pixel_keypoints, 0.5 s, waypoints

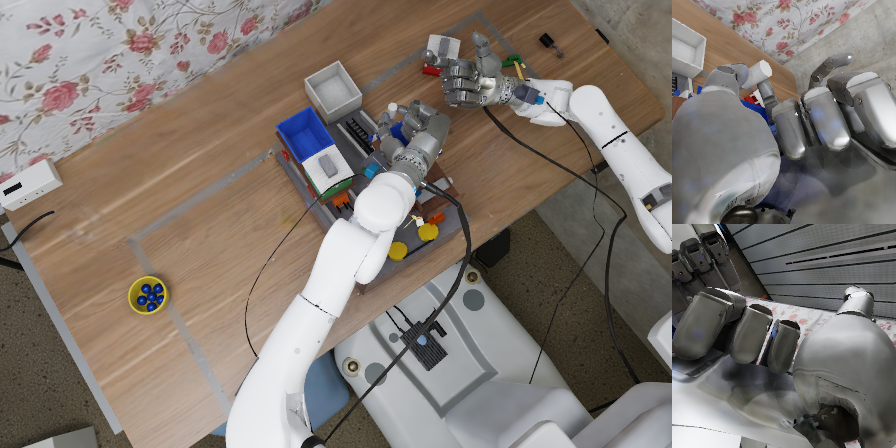R 201 -291 917, -32 -1 -95, 92 -26 -30, 67, tips -71 -123 238, -67 -203 238, -29 -143 139, -8 -143 134, 11 -149 126. L 101 -201 986, -47 -75 47, 87 -49 9, 13, tips -60 156 217, -60 179 220, -33 153 124, -12 156 120, 8 161 112. Camera 1205, 0 -24 -97

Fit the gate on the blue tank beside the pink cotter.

R626270502593257505645228501t500499500i500501500 L592405505565328505545345503t500500500m500500500
